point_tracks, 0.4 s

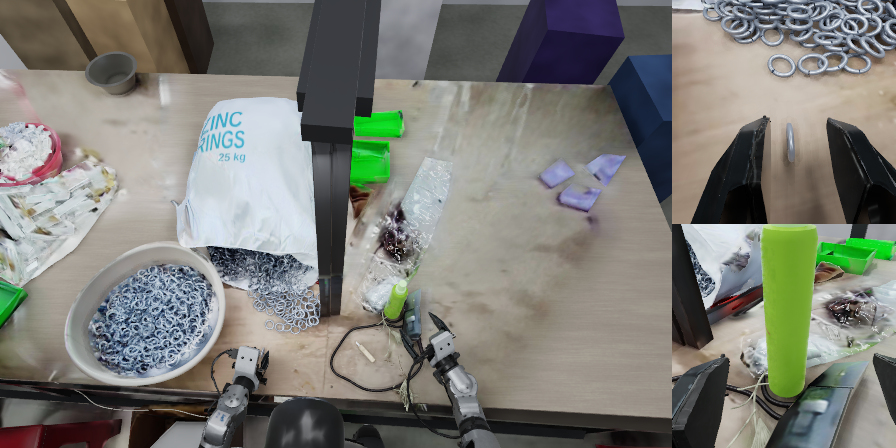R 199 247 1065, -48 -68 55, 87 -43 23, 79. L -191 324 1094, 20 -44 88, 97 20 -12, 30. Camera 1168, 1 -48 -88
0: (447.6, 366.5, 1.000)
1: (400.1, 334.3, 1.054)
2: (433.6, 314.7, 1.077)
10: (242.0, 389.4, 0.989)
11: (269.9, 354.9, 1.091)
12: (251.0, 350.1, 1.097)

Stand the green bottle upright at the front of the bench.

0: (428.6, 344.7, 1.031)
1: (383.4, 314.9, 1.087)
2: (416.0, 296.3, 1.110)
10: (244.7, 389.4, 1.018)
11: (270.6, 355.2, 1.121)
12: (251.7, 351.2, 1.126)
